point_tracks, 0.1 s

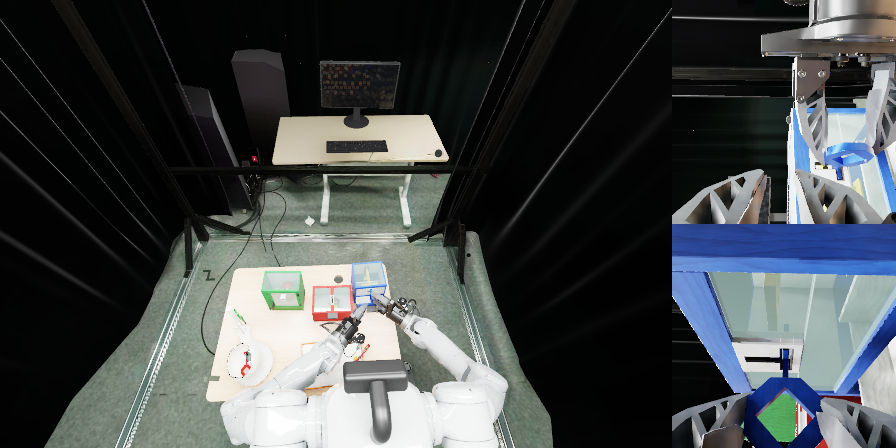R 160 329 1227, -78 -48 40, 0 64 77, 40. L 119 338 1142, 63 -58 51, 0 65 76, 15. Camera 1274, -1 -64 -77
0: (395.7, 314.9, 1.179)
1: (372.8, 295.4, 1.204)
2: (371.4, 301.3, 1.250)
10: (347.1, 328.8, 1.082)
11: (364.7, 308.0, 1.156)
12: (365.3, 304.3, 1.129)

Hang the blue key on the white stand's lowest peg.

0: (395.7, 314.9, 1.179)
1: (372.3, 297.4, 1.219)
2: (371.9, 299.4, 1.235)
10: (346.4, 327.9, 1.081)
11: (364.3, 307.0, 1.153)
12: (364.9, 303.5, 1.127)
